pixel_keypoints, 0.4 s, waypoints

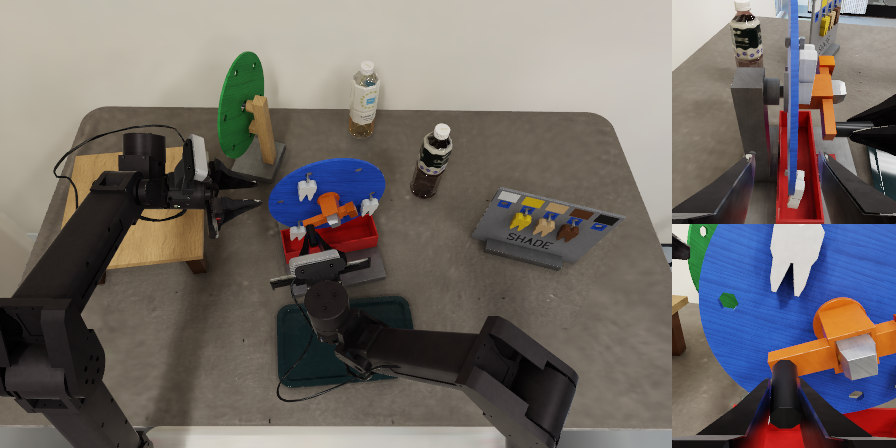R -42 25 799, -22 -76 61, 97 -20 10, 16. L -143 -51 773, 90 0 44, 24 85 -48, 38. Camera 873, 1 -50 -87

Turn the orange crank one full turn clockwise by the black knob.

R496589454473504457488499457 L346453500421475502416438498
